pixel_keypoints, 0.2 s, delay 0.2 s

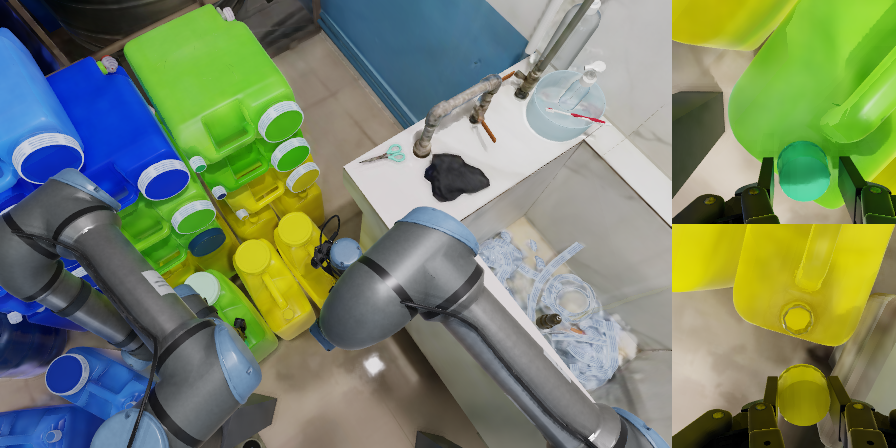R 29 175 1290, 2 35 94, 57 -77 28, 33. L -289 367 1298, 2 35 94, 18 -92 34, 42. Camera 877, -2 -35 -94

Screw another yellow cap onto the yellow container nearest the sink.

R504568519503587521505578514 L396675499406675494404685505
